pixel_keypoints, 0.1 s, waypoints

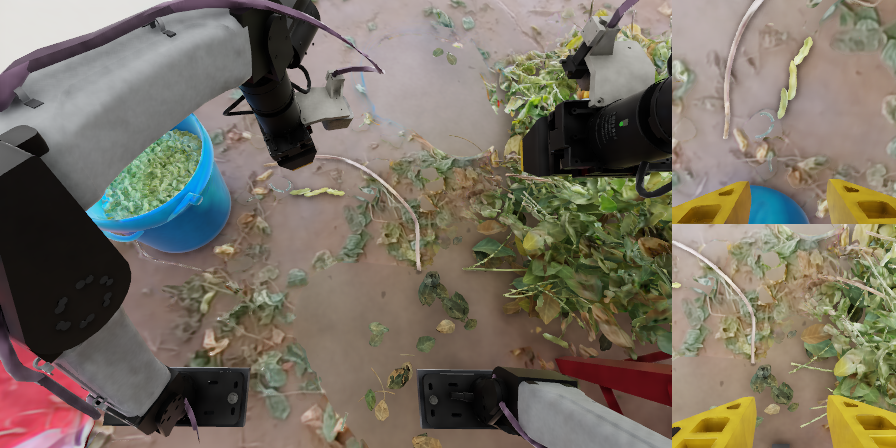R 252 -77 364, 1 2 100, 100 -2 0, 37. L -68 -128 519, 10 23 97, 37 90 -25, 38. Camera 648, 0 -35 -93

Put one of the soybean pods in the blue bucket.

R828343468690398478744395480 L462340599476420576472381575
